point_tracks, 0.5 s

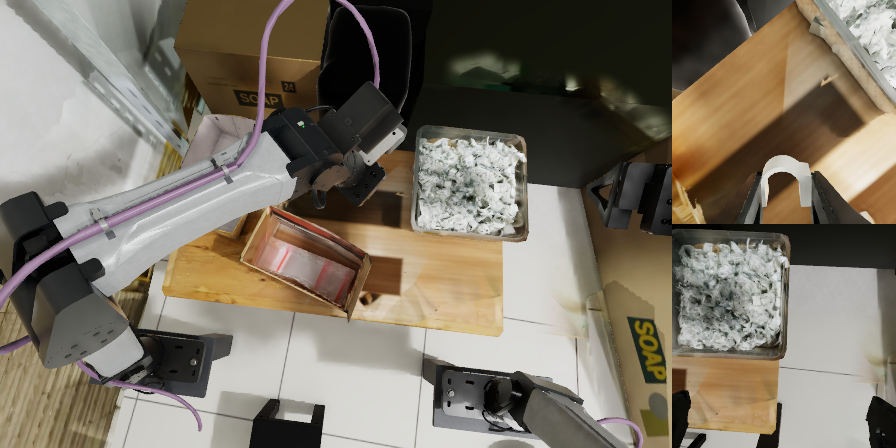R 355 -36 413, 3 -21 98, 100 8 -1, 90. L 43 -85 595, 31 -4 95, 71 67 -21, 24. Camera 701, 0 -26 -97
0: (752.4, 211.4, 0.296)
1: (590.6, 190.0, 0.414)
2: (684.3, 197.8, 0.412)
10: (339.6, 165.3, 0.481)
11: (370.5, 182.1, 0.591)
12: (351.8, 165.5, 0.600)

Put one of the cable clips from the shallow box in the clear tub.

0: (752.4, 211.5, 0.296)
1: (590.5, 190.1, 0.414)
2: (684.3, 197.8, 0.412)
10: (386.8, 172.3, 0.493)
11: (412.6, 184.1, 0.599)
12: (396.2, 168.3, 0.607)
